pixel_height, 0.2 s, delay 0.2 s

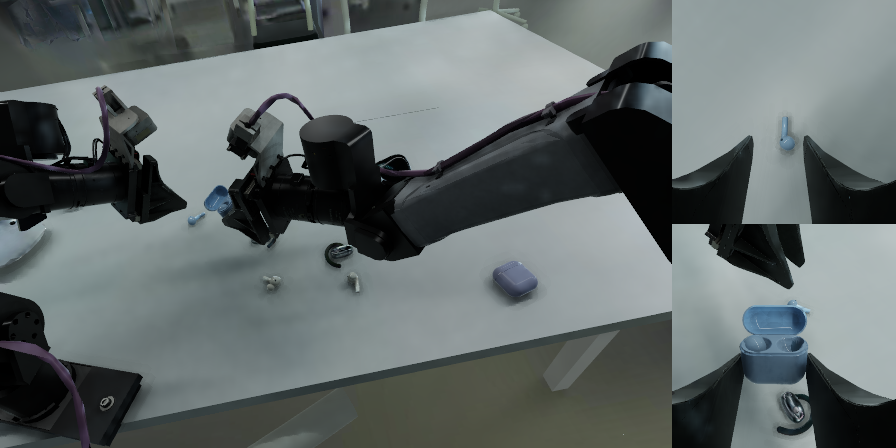R -178 333 385, -93 7 35, 35 -8 93, 45. L -306 356 454, 55 47 69, 74 11 -67, 37. Camera 427, -7 70 71, 99 10 0

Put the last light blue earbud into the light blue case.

R230239098520433501483 L176207050494503501501
